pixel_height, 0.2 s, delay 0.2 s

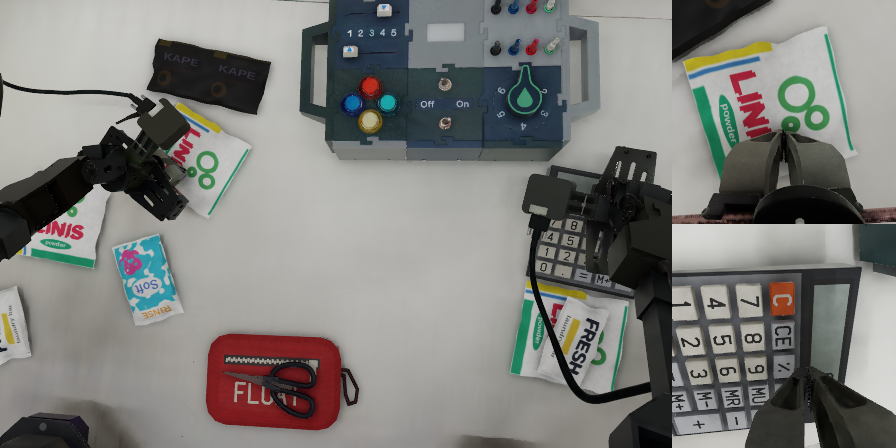R 251 799 99, 7 98 21, 22 -22 95, 0. L -345 835 162, 21 96 18, 69 -1 -73, 0. Camera 860, -13 99 10, 99 13 0

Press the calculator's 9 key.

R608203066501501500500 L182175020499501501500
